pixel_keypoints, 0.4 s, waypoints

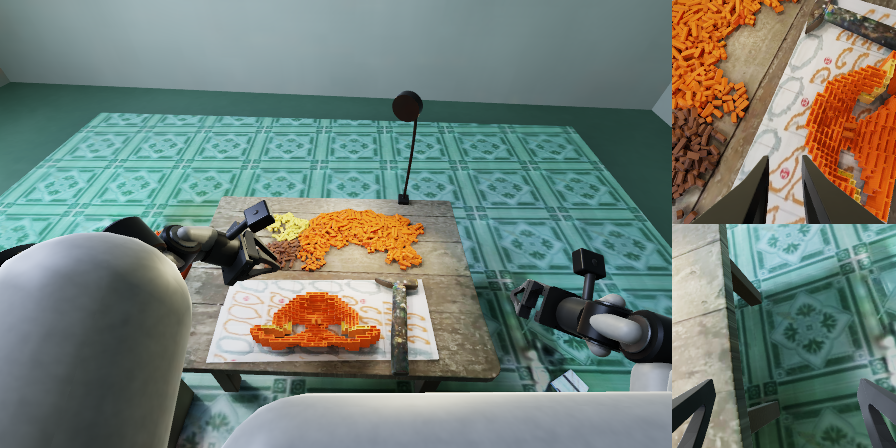R 386 151 637, -4 2 100, 94 33 3, 89. L -122 75 634, 67 31 68, 37 66 -66, 20. Base. Camera 641, -1 -70 -71

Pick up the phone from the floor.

R839659474753617494815662458 L380534500439572497434545503
